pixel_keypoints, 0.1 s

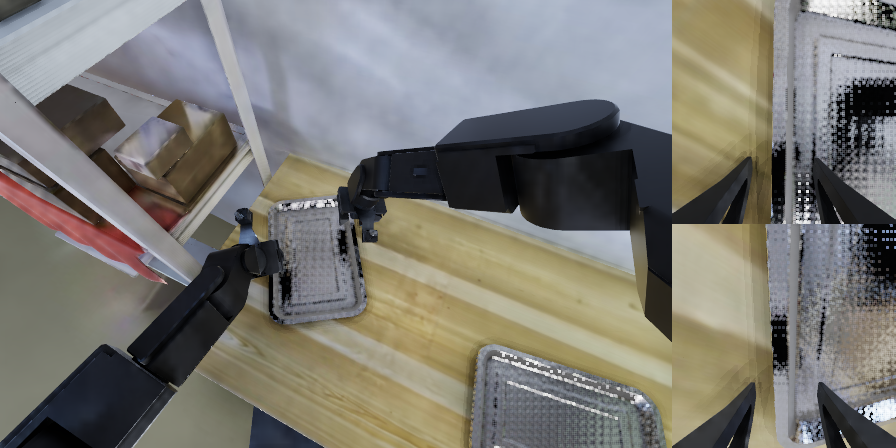R 35 -6 720, -24 51 83, -96 -3 -26, 48. L -147 77 676, 19 4 98, 96 -23 -17, 47. Base. Camera 647, -1 -50 -87

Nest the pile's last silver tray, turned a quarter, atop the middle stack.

R530452502526497499504496504 L410557501446547502425554499
